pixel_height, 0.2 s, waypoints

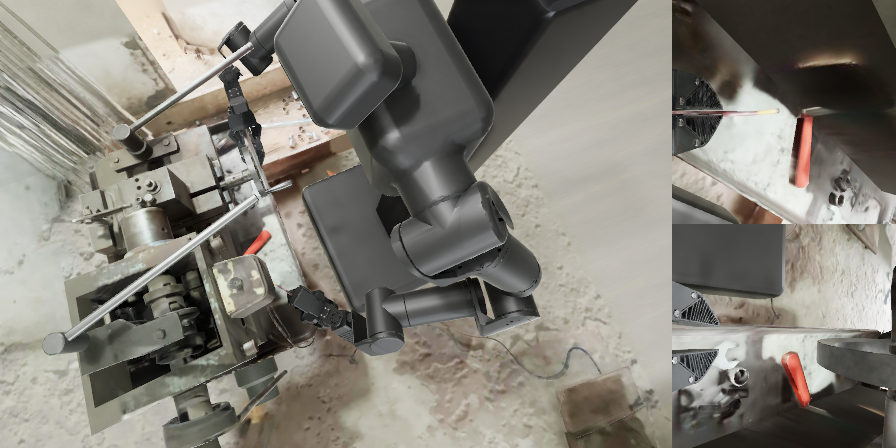R -246 1074 453, 21 64 -74, -94 -8 -34, 22. L -118 1080 66, -60 72 33, 50 2 86, 6. Camera 1164, 0 97 24, 100 0 0

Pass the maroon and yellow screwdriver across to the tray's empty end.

R246161077508496499500 L289307054502486499494
